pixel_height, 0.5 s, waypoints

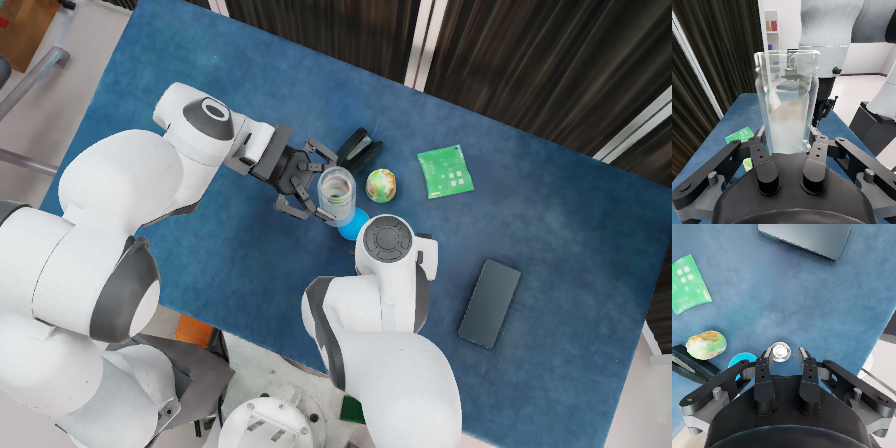R 67 1383 184, 1 100 0, -9 0 -100, 40. L -10 1287 296, 84 34 -41, -44 -1 -90, 59. Camera 1473, -1 98 19, 100 1 0

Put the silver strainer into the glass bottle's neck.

R365262082500508501499 L336194183501503500460
